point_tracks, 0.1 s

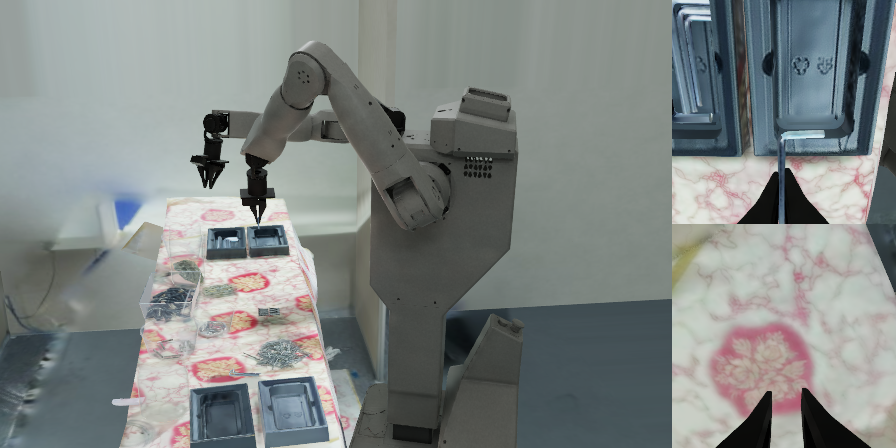R -433 -132 2518, -15 97 18, -93 -20 30, 18. L -235 -13 2241, -2 89 45, 99 -5 14, 4. Base. Head 22 56. Camera 866, 0 -94 -34
0: (212.5, 150.0, 2.496)
1: (213.2, 186.1, 2.512)
2: (203.3, 184.0, 2.523)
10: (257.1, 183.2, 2.187)
11: (262.1, 219.5, 2.243)
12: (254.2, 219.9, 2.240)
base: (0.000, 0.000, 0.000)
head: (0.380, 0.983)

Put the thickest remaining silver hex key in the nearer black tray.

0: (212.5, 149.9, 2.496)
1: (213.1, 186.0, 2.512)
2: (203.3, 183.9, 2.523)
10: (257.1, 180.4, 2.215)
11: (261.8, 216.5, 2.269)
12: (254.9, 216.7, 2.267)
head: (0.380, 0.984)
